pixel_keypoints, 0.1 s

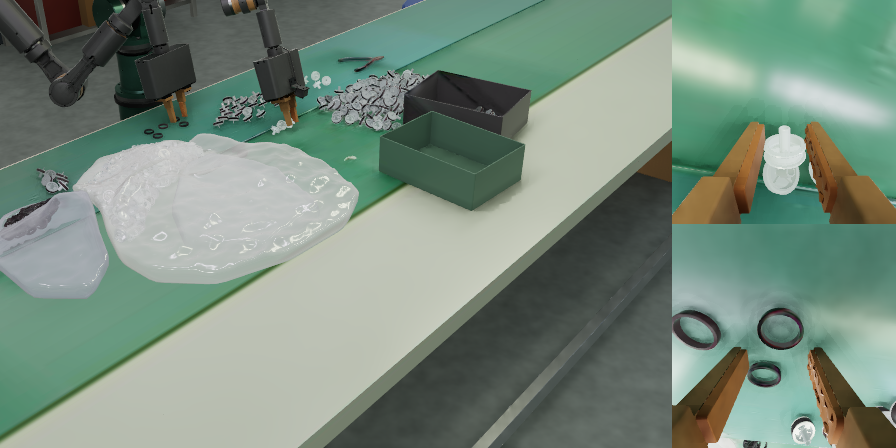R -367 -255 1943, 16 90 40, 51 -43 75, 31. L -102 -241 1914, 23 93 27, -40 35 -85, 21. Camera 826, 0 -85 -53

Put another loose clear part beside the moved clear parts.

R336257491338340488357325495 L442248494452328496458324492
